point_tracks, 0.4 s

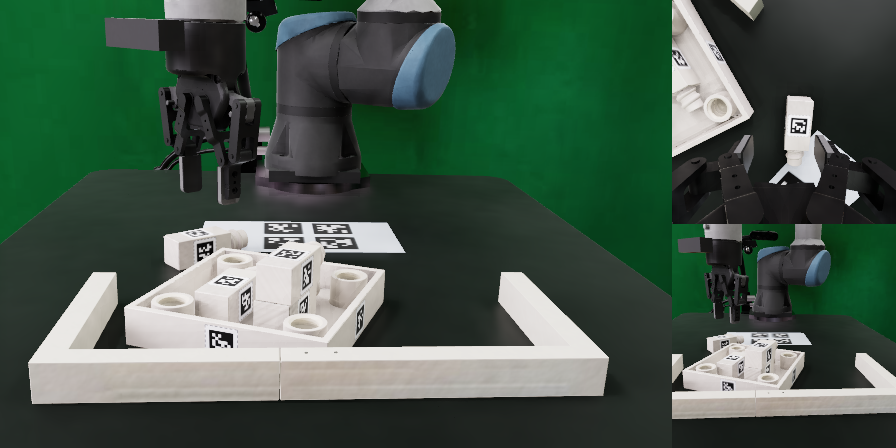R -127 -41 695, -3 96 28, -71 -22 67, 55. Camera 239, 4 -96 -27
0: (206.2, 59.4, 0.662)
1: (231.9, 189.7, 0.670)
2: (187.9, 176.4, 0.721)

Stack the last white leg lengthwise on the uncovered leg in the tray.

0: (199.9, 59.3, 0.680)
1: (222.8, 186.6, 0.686)
2: (183.7, 173.7, 0.739)
